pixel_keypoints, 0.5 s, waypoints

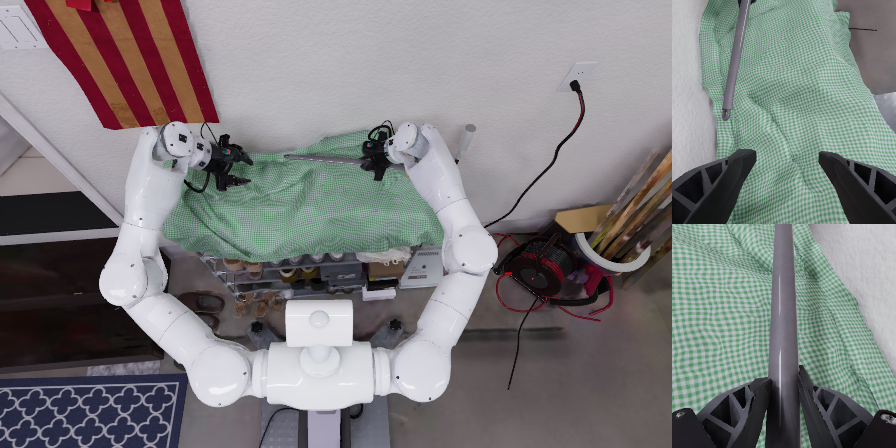R 80 -191 1225, -49 8 87, 11 -98 16, 21. L -246 -143 1087, 53 15 83, -3 99 -16, 56. Camera 880, 1 -46 -89

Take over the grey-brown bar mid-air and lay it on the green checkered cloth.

R555402535533419533533411531 L378404500411445499413401500
